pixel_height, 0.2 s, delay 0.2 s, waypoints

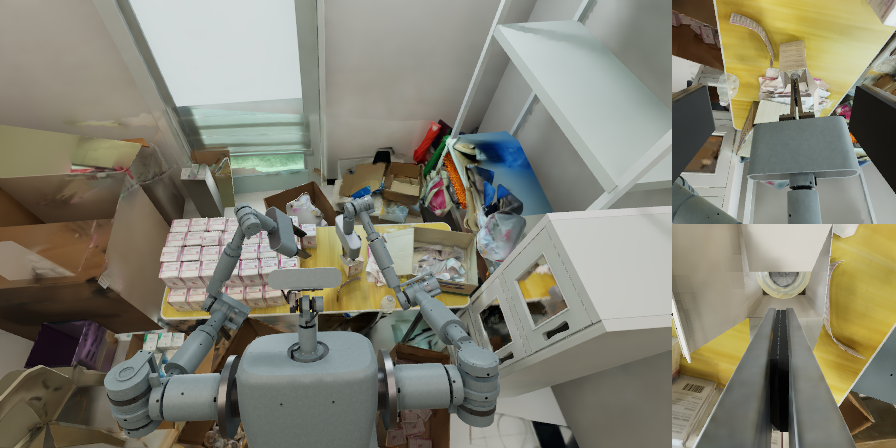R 58 1253 684, 0 100 0, 41 0 -91, 0. L -102 1073 620, 51 85 13, -23 -1 97, 82. Camera 1415, 1 83 55, 100 -1 0

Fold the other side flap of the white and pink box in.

R342255161500502500500 L304245342499500500500
